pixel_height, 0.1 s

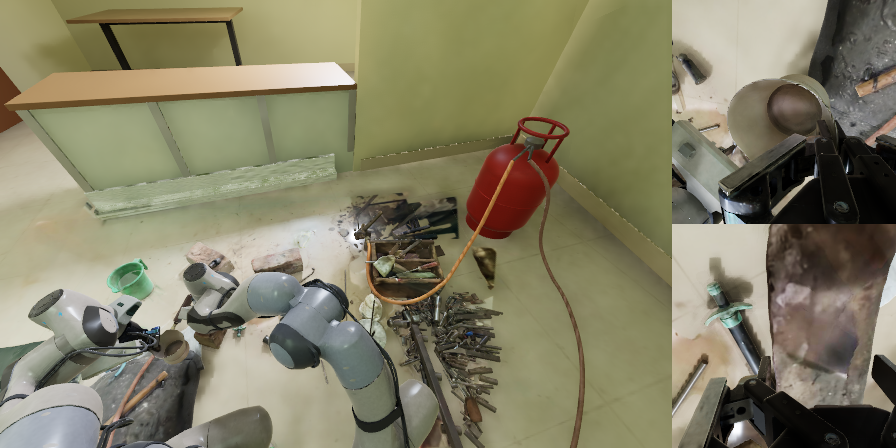R -494 1016 512, -16 98 11, -97 -17 15, 88. L -568 851 305, 16 98 7, -90 18 -40, 7. Camera 1115, 0 71 71, 100 1 0

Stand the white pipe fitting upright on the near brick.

R218311092501498500500 L155349263500500500493
